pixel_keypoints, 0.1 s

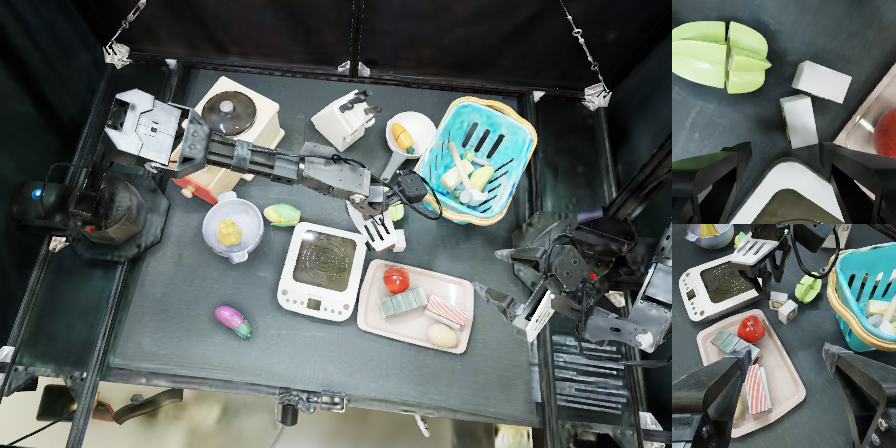R 254 77 709, -67 -34 66, 64 -71 30, 60. L 71 19 885, 19 35 92, 41 82 -40, 50. Camera 877, 2 -36 -93

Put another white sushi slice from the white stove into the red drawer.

R727620500639599499667541501 L529479482546536481530490485
